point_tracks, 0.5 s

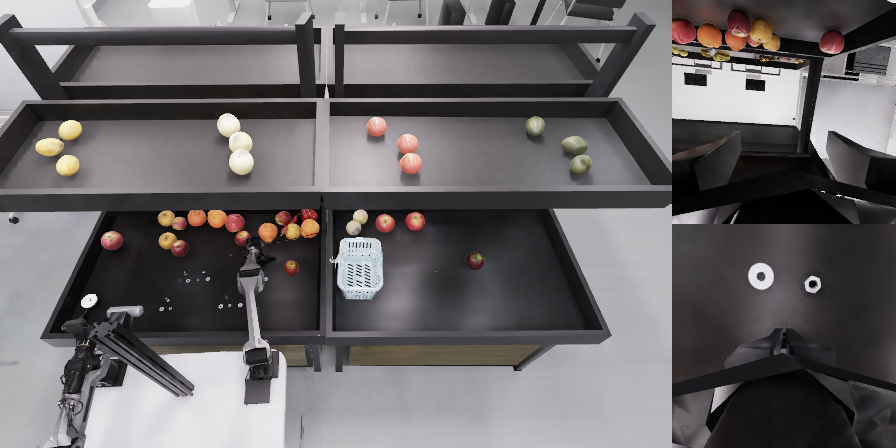R -366 218 1840, 0 61 79, -99 13 -10, 3. L -902 334 1436, -12 -69 71, -99 16 0, 86. Camera 1627, 0 -60 -80
0: (257.0, 255.3, 1.745)
1: (263.5, 268.2, 1.841)
2: (258.8, 268.9, 1.839)
10: (88.8, 340.1, 1.351)
11: (86.1, 313.7, 1.435)
12: (113.5, 309.2, 1.436)

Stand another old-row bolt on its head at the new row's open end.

0: (256.8, 259.6, 1.704)
1: (263.2, 272.9, 1.799)
2: (259.0, 273.5, 1.798)
10: (88.8, 340.1, 1.350)
11: (86.1, 313.7, 1.435)
12: (113.5, 309.1, 1.436)
